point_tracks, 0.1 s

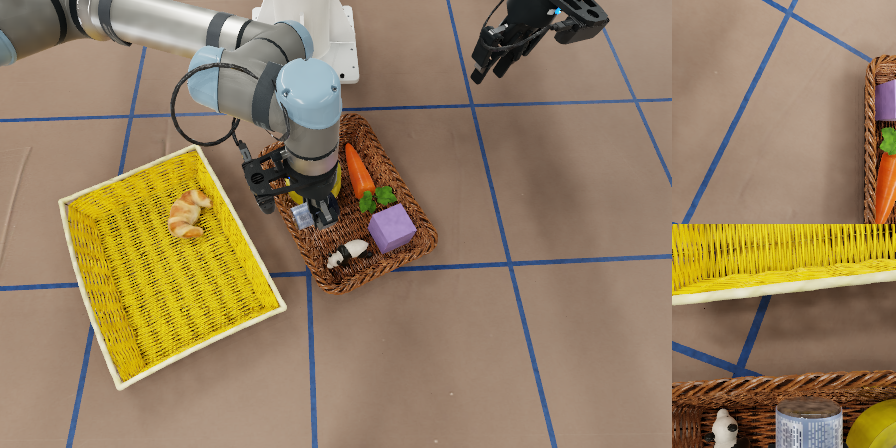R -39 -22 778, -2 43 90, -42 -83 38, 44. L 267 -262 755, -23 51 83, -84 33 -44, 56. Camera 803, 3 -43 -90
0: (312.6, 177.0, 0.670)
1: (321.4, 226.6, 0.766)
2: (307.2, 197.7, 0.790)
10: (529.8, 10.8, 0.656)
11: (473.5, 78.0, 0.738)
12: (502.9, 70.3, 0.772)

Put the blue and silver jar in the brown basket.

0: (335.9, 169.1, 0.682)
1: (337.3, 209.9, 0.786)
2: (331.3, 199.4, 0.795)
10: (530.0, 10.7, 0.656)
11: (473.7, 77.9, 0.738)
12: (503.0, 70.3, 0.771)
